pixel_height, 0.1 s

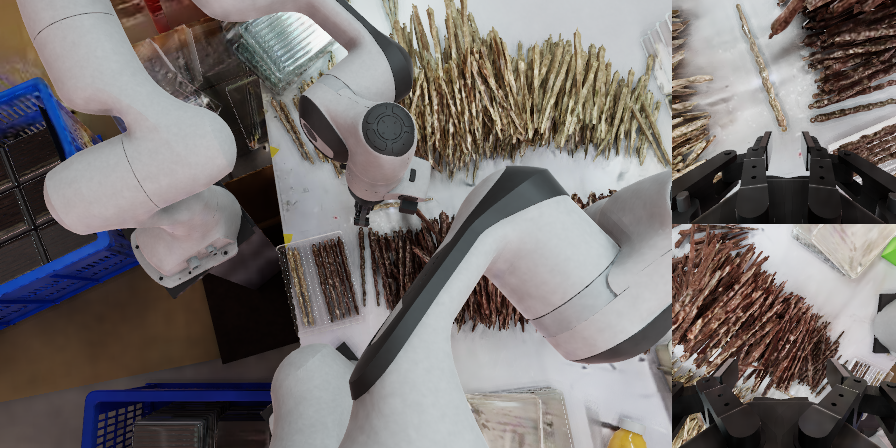R 279 685 69, 1 100 -3, -77 -1 -64, 85. L 51 925 218, -5 100 -6, -18 -6 -98, 29. Camera 994, 0 98 19, 100 0 0

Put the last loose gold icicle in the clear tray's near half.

L376203041506470496499
